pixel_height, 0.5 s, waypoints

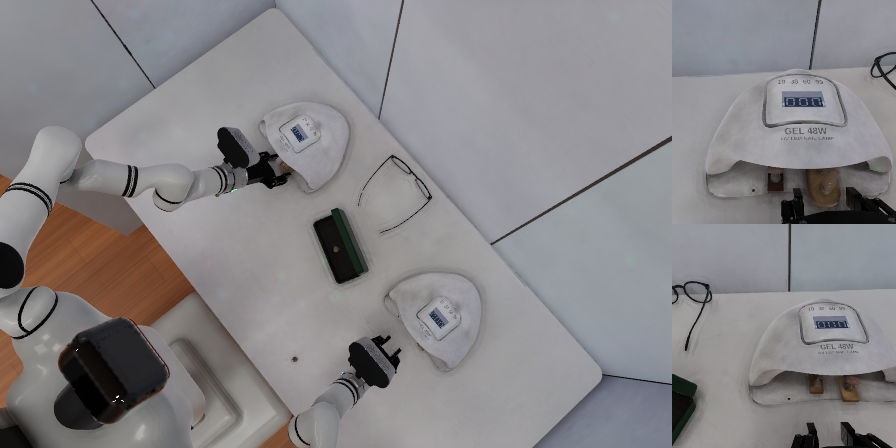R 124 1280 -23, 50 77 40, 62 0 -78, 28. L -133 1300 396, 54 76 37, 57 0 -82, 48. Camera 1335, 0 98 19, 100 0 0

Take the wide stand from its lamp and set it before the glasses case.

R390347055500502500501 L288165026500501500492
